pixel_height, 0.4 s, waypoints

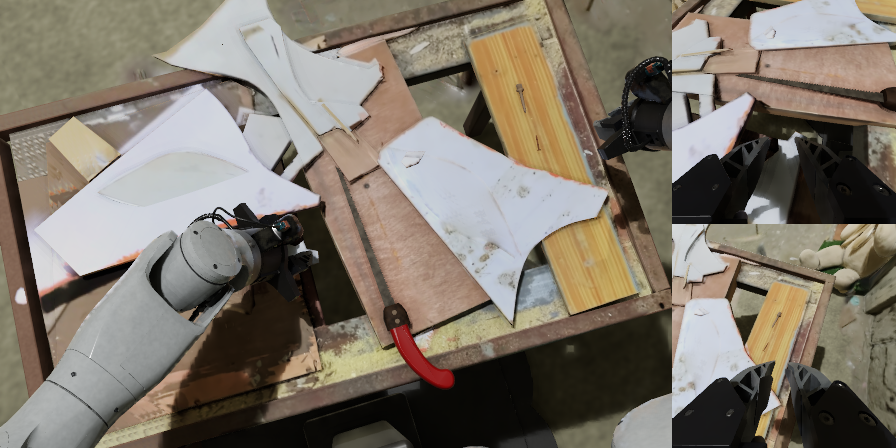R 371 954 340, -25 90 36, 83 1 56, 18. L -54 1066 193, 46 85 27, 52 -1 -85, 30. Camera 1100, 0 98 21, 100 0 0

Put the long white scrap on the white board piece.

R609123147500500500499 L294253038499527505526
